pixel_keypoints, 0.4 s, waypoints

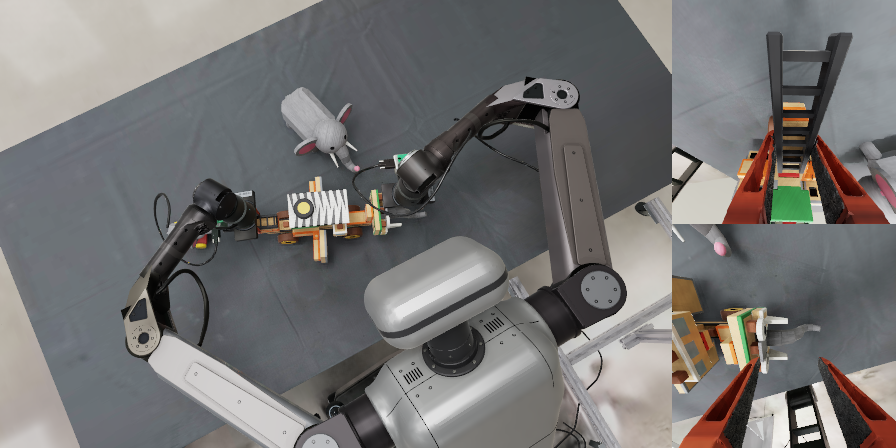R 150 -45 1145, 0 18 98, 100 -9 2, 62. L -182 -3 1201, 20 18 96, -10 -97 21, 31. Camera 1281, 0 -21 -98

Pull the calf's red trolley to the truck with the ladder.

R575452500547474500586468501 L420483493423490494424517494
